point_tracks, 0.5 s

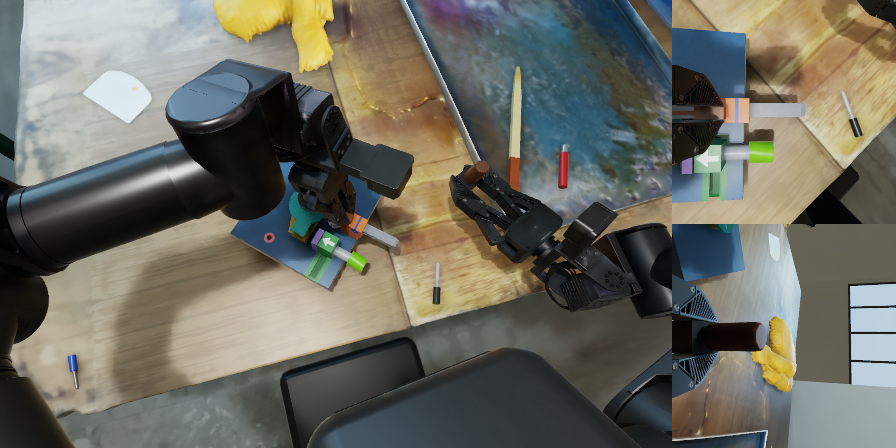R 213 -76 618, -61 -68 42, 79 -59 18, 26. L 13 -19 616, 23 42 88, -48 83 -27, 12. Camera 709, 0 -32 -95
0: (520.6, 227.2, 0.568)
1: (452.5, 186.4, 0.614)
2: (472.2, 170.9, 0.622)
10: (325.6, 174.5, 0.511)
11: (339.0, 220.6, 0.612)
12: (348.0, 205.0, 0.621)

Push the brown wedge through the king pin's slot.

0: (520.6, 227.0, 0.568)
1: (458.1, 181.9, 0.616)
2: (466.7, 175.1, 0.620)
10: (322.7, 172.7, 0.513)
11: (338.3, 215.9, 0.616)
12: (343.9, 206.1, 0.621)
